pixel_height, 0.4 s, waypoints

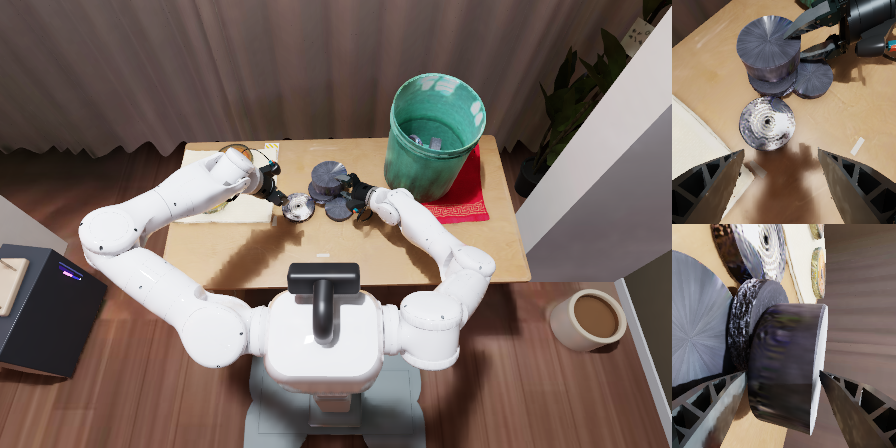R -9 1161 777, -69 41 59, -27 -91 31, 57. L -189 1038 662, 36 89 30, 65 0 -76, 58. Camera 1238, -2 88 47, 100 2 0

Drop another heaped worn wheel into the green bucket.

R339185079500500500460 L280195199500499500501
